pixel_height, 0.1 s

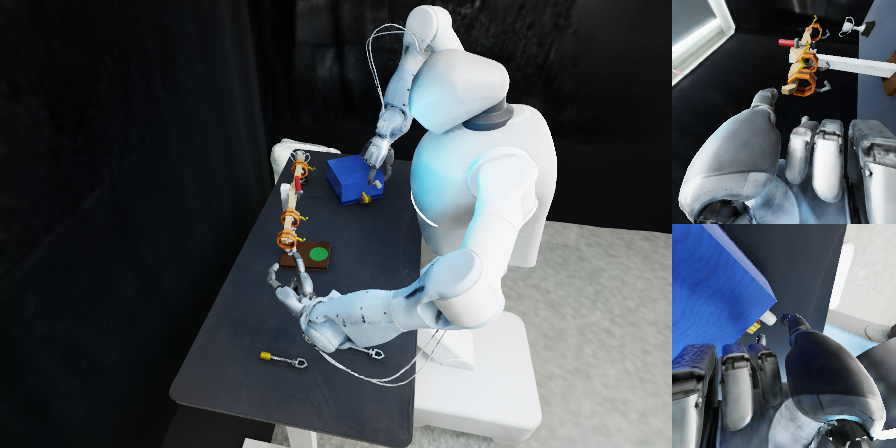R 164 866 1201, 11 99 4, 92 -11 37, 40, tips -56 -69 199, -53 -116 200, -27 -76 98, -7 -80 92, 11 -87 83. L -120 759 684, -5 -22 98, -70 71 12, 64, tips -56 60 200, -56 135 200, -22 76 100, -3 78 94, 16 85 83. Camera 973, 0 67 74, 100 0 0

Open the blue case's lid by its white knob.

R379181100500500500501 L289263214500500500502t500500500i500499500
